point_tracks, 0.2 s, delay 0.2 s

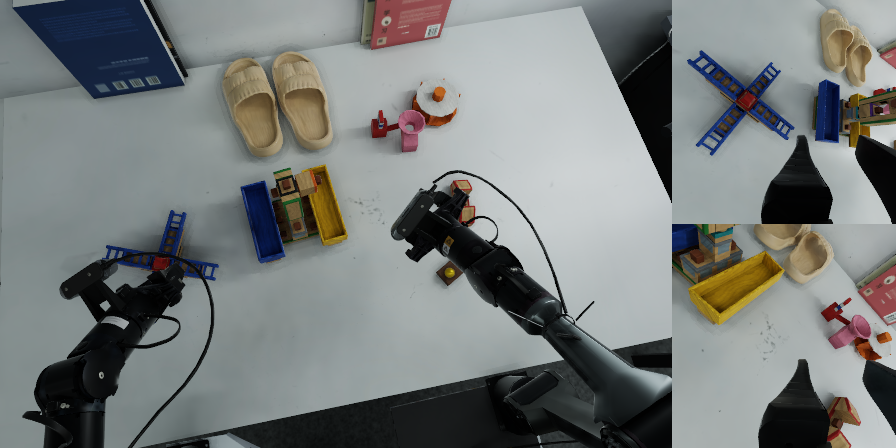R 144 -32 829, -34 -48 81, 57 -79 -23, 51. L -268 84 719, 10 -42 90, 83 -47 -31, 47. Camera 930, 0 -29 -96
0: (452.3, 240.3, 0.732)
1: (404.1, 222.0, 0.837)
2: (428.2, 190.2, 0.821)
10: (123.4, 326.0, 0.610)
11: (178.9, 268.9, 0.708)
12: (148.3, 287.4, 0.729)

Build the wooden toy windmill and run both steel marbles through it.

0: (468.3, 237.9, 0.756)
1: (420.4, 215.1, 0.859)
2: (452.9, 192.5, 0.851)
10: (123.3, 326.0, 0.610)
11: (179.0, 268.9, 0.708)
12: (148.2, 287.5, 0.729)
